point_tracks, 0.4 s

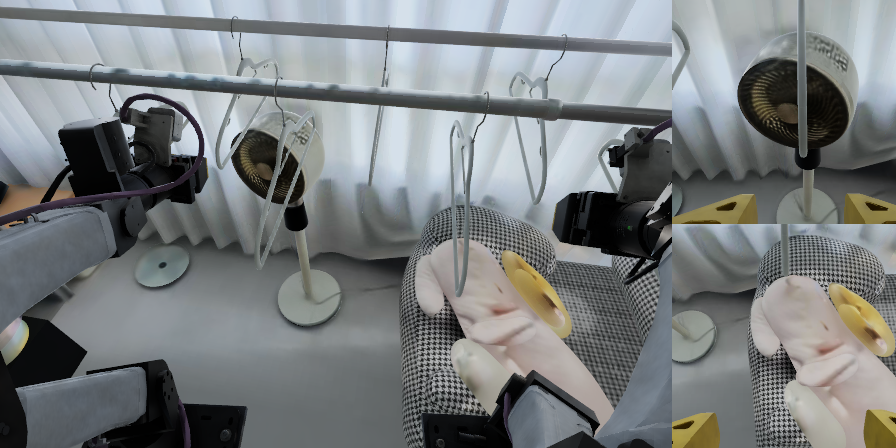R 334 -4 477, 14 -9 99, 98 13 -12, 55. L -247 -102 611, 15 -44 88, 99 12 -11, 32. Camera 568, -1 -67 -74
0: (661.4, 230.9, 0.358)
1: (562.6, 217.3, 0.481)
2: (624.1, 224.5, 0.472)
10: (142.7, 188.4, 0.505)
11: (201.9, 164.1, 0.608)
12: (172.6, 160.8, 0.613)

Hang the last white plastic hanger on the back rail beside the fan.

0: (661.1, 230.9, 0.359)
1: (562.3, 217.4, 0.482)
2: (624.2, 224.7, 0.472)
10: (114.8, 177.1, 0.449)
11: (193.0, 178.0, 0.562)
12: (150.9, 173.7, 0.571)
